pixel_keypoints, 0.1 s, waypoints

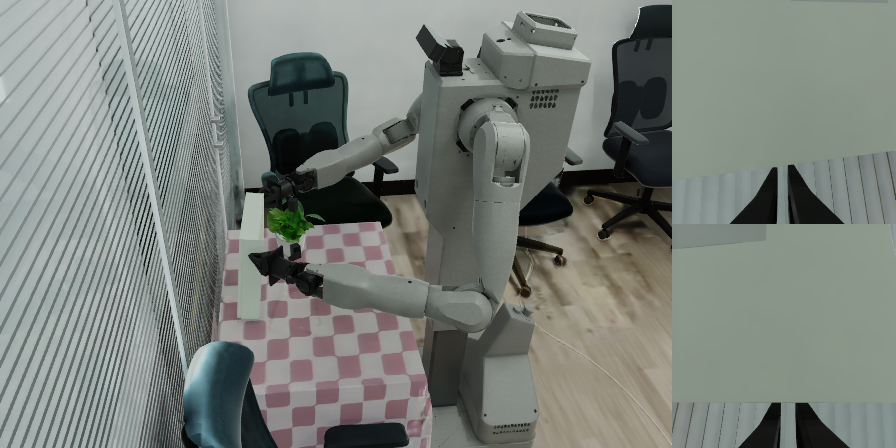R -263 -62 2028, -70 43 -57, 0 -80 -60, 9. L -240 95 1819, -82 -27 50, 4 86 52, 6. Camera 1384, 0 -83 -56

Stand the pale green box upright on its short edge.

R445451493420482491419467488 L447555511418539513416525510
